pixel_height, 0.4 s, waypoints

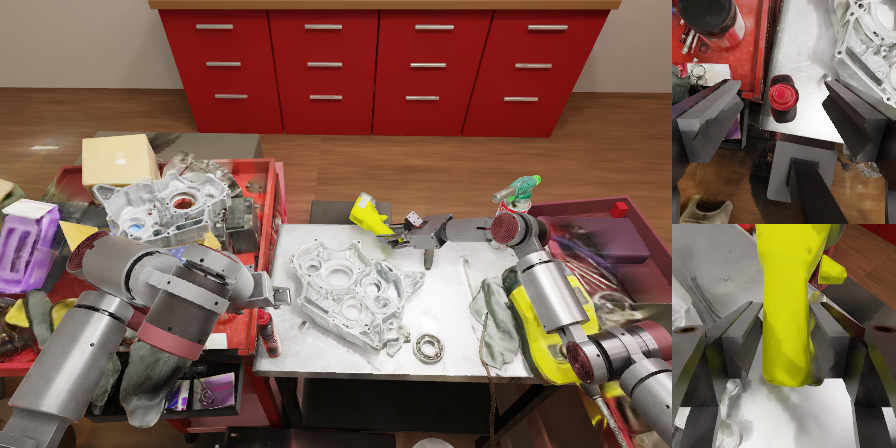R 123 797 666, -55 65 52, 68 -1 74, 32. L -158 673 382, -5 93 37, 99 -1 15, 58. Camera 857, -1 75 66, 100 1 0

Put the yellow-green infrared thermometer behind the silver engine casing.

R375237036501501502468 L259307183500500500502
